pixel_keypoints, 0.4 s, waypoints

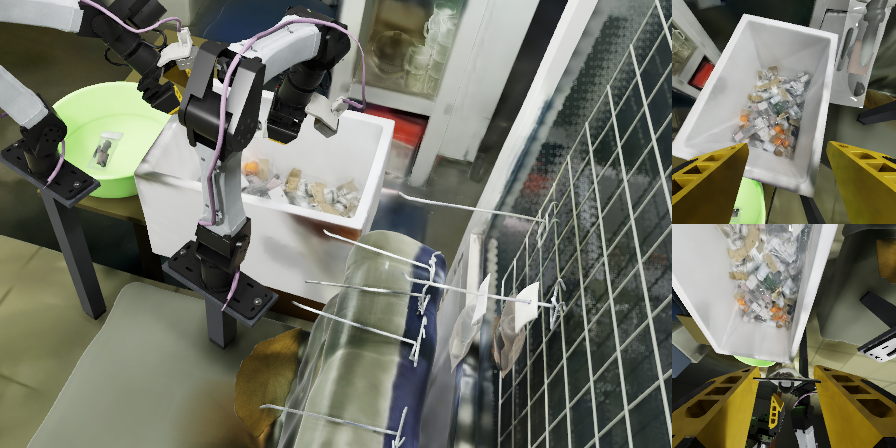R -108 -191 1189, -37 47 80, -13 83 -54, 54. L -310 -264 1266, 59 53 61, 3 74 -68, 77. Camera 1300, 12 -64 -76

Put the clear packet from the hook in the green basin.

R455270524437315518430350519 L314246485357330479366283483
